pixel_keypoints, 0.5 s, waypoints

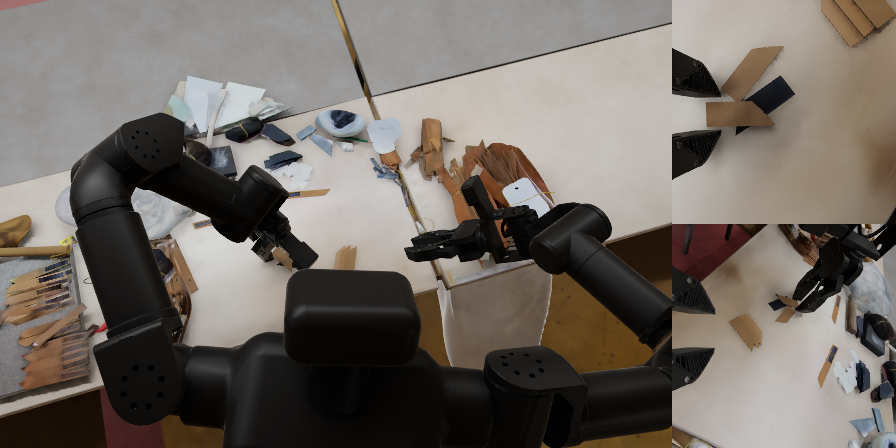R 168 48 1233, -76 15 63, 49 -50 71, 33. L -141 59 1339, -1 33 94, -68 69 -25, 32. Camera 1295, 2 -34 -94

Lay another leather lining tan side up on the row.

R629522500573544498584523502 L434513500434546501444531498
